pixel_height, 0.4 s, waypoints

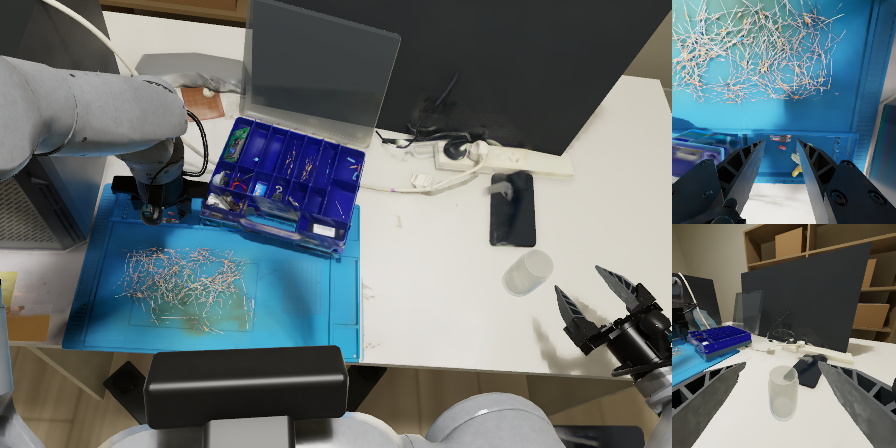R 472 696 311, -44 14 89, 90 0 44, 82. L -172 814 447, 0 100 1, -100 0 -1, 37. Camera 843, 12 87 48, 99 -14 0

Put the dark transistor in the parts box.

R581282146500499500501 L169216019500500500501
